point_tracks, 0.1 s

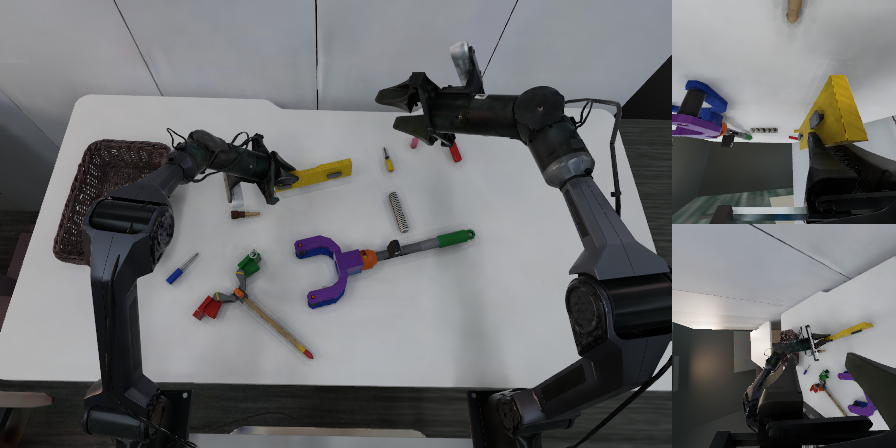R 93 -184 699, -80 -20 57, 47 38 79, 66. L -101 -107 957, 67 12 73, -27 -88 39, 15. Camera 903, 3 -41 -91
0: (465.8, 113.7, 0.631)
1: (383.5, 93.3, 0.665)
2: (403.1, 125.0, 0.733)
10: (245.1, 163.1, 0.869)
11: (288.3, 168.8, 0.964)
12: (291.8, 182.0, 0.950)

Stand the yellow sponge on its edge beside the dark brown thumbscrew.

0: (465.8, 113.6, 0.631)
1: (383.3, 93.0, 0.665)
2: (403.2, 125.0, 0.734)
10: (244.8, 163.6, 0.871)
11: (288.6, 172.3, 0.962)
12: (290.6, 179.9, 0.954)
